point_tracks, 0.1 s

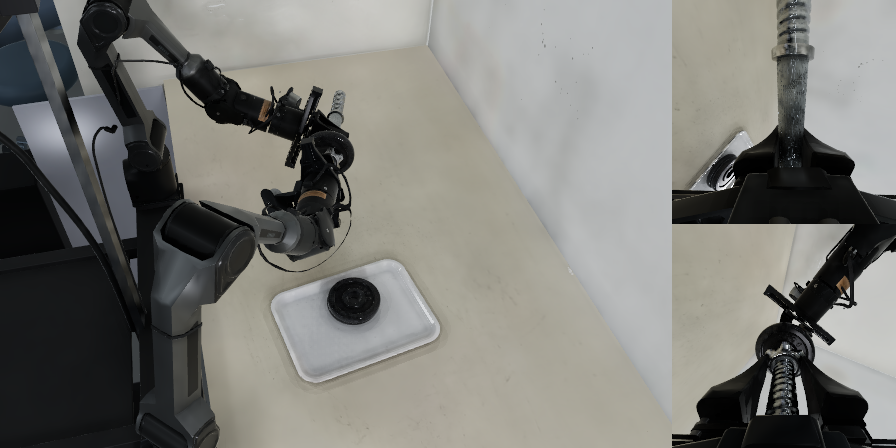R -17 -104 1168, 11 -56 82, -27 -81 -51, 44. L 5 -156 1254, 94 30 16, 34 -76 -55, 22. Camera 994, 0 -69 -73
0: (316.5, 200.7, 1.069)
1: (331.2, 180.0, 1.184)
2: (320.7, 148.1, 1.151)
10: (277.5, 119.2, 1.235)
11: (342.7, 130.8, 1.242)
12: (335.0, 149.6, 1.265)

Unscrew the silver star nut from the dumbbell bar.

0: (315.3, 200.7, 1.070)
1: (337.9, 174.8, 1.177)
2: (312.8, 153.8, 1.160)
10: (277.5, 118.7, 1.234)
11: (340.6, 135.8, 1.246)
12: (337.0, 144.7, 1.257)
